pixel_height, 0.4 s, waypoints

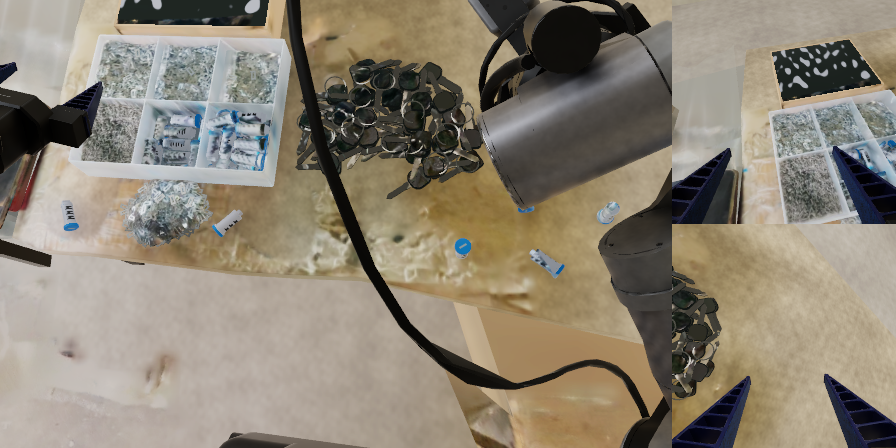R 132 608 298, 6 81 58, 79 -40 48, 76. L -393 595 308, 20 60 78, 96 3 -27, 103. Camera 715, -14 97 22, 99 14 0

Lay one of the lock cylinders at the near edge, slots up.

R537107093461464457499
